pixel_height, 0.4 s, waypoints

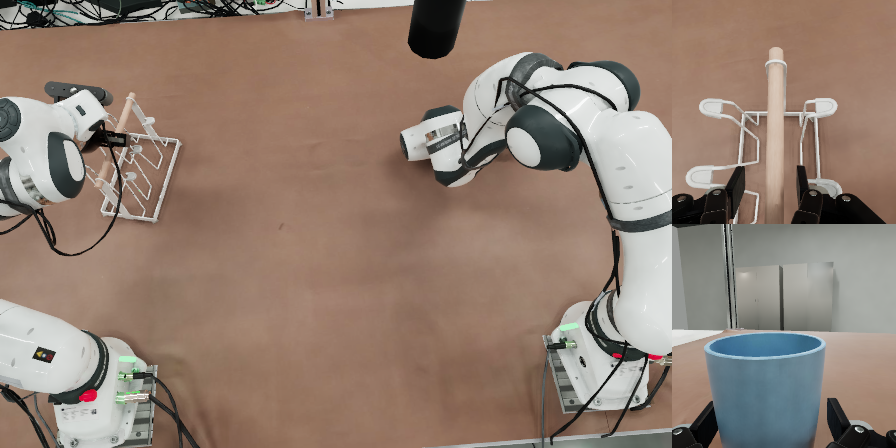R 485 1107 778, 95 5 31, 32 -1 -95, 88. L -504 978 624, 7 88 46, 99 0 -15, 47. Camera 1153, -1 92 39, 100 1 0

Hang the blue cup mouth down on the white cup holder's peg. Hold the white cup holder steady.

R531114044500499500500 L115141174500500500499
